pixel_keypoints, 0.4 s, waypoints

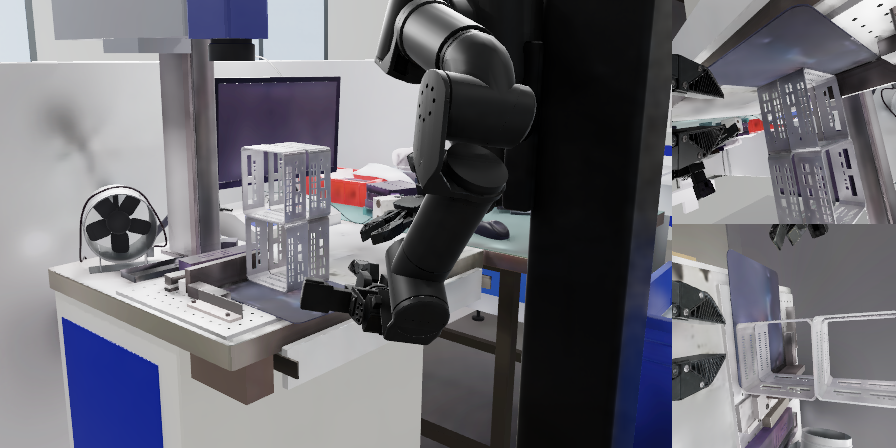R 71 25 1540, -75 41 -52, -62 -16 77, 30. L 33 98 1255, -20 -15 97, 18 -98 -12, 30. Camera 456, 0 -97 -23

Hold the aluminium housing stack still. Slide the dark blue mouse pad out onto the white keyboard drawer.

R551506474522543469507537464 L533653514520601511519636514
